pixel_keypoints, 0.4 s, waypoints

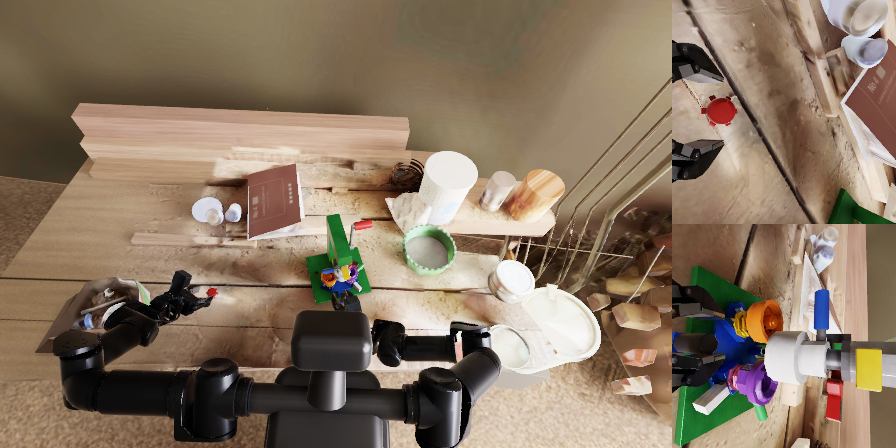R 17 261 1296, -31 -53 79, 94 -26 19, 37. L -479 255 1304, 37 -9 92, 84 46 -29, 61. Camera 1276, 2 -56 -83

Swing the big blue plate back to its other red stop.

R502646498488611501500606498 L344619500379614499361595501
